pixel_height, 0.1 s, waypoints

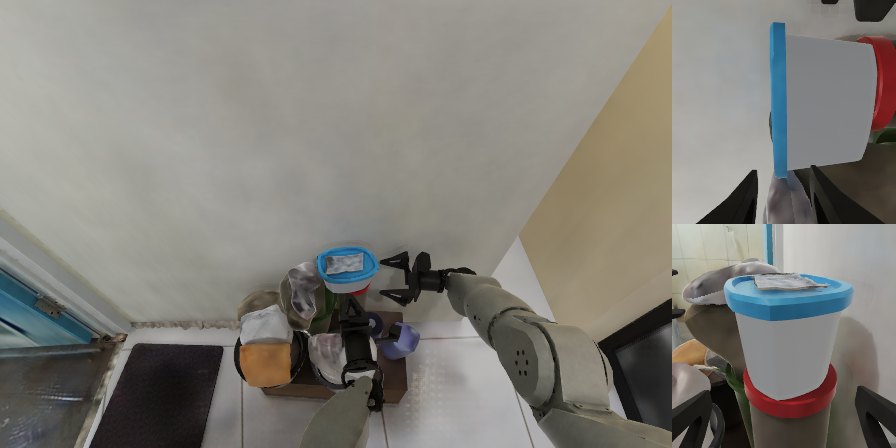R 127 795 455, -100 -3 8, 8 0 100, 89. L 33 744 360, -11 0 99, 0 100 0, 32. Base. Camera 1311, 0 78 63, 100 1 0

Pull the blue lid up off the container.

R384277514500501499500 L351301566500499501500 B500500500
